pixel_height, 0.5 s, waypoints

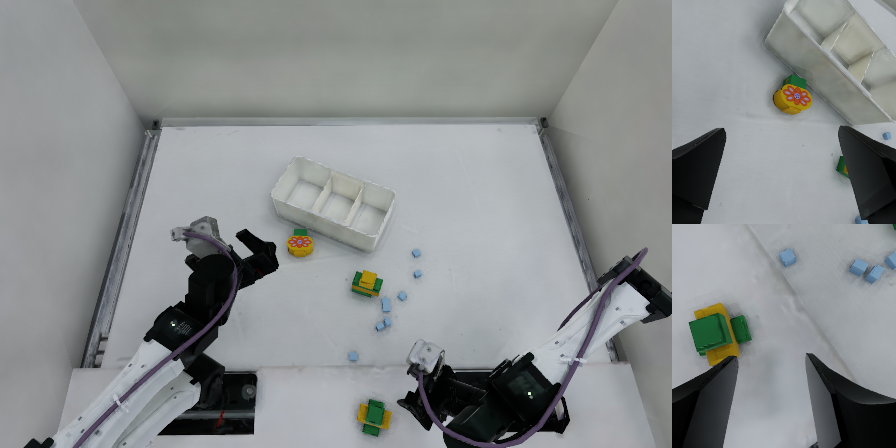R 138 873 164, -72 56 42, 53 4 85, 55. L -177 806 414, 7 37 93, 86 -50 13, 95. Camera 969, 0 86 52, 100 0 0

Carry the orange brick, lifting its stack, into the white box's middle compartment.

R402418088508467505499
